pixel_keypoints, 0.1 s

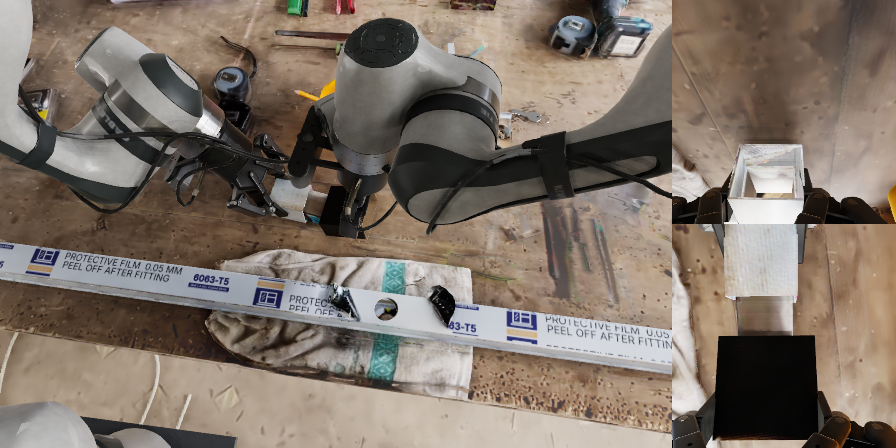R 35 -22 751, -3 43 90, 27 -86 42, 77. L -85 -43 776, 59 49 64, 26 -87 42, 52. Camera 698, -5 -45 -89

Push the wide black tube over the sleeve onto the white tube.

R532427503518505515526461493 L402402502456452491451476513
